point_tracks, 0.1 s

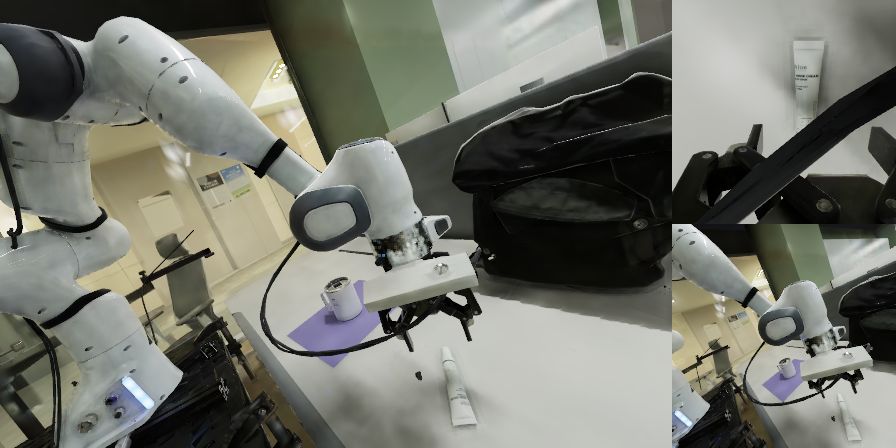R 170 196 441, 40 90 20, -90 33 30, 88. Camera 419, -38 -90 -19
0: (415.0, 281.2, 0.417)
1: (474.1, 336.6, 0.425)
2: (407.6, 349.6, 0.457)

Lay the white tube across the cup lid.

0: (415.1, 281.7, 0.415)
1: (473.8, 338.8, 0.422)
2: (406.7, 351.4, 0.453)
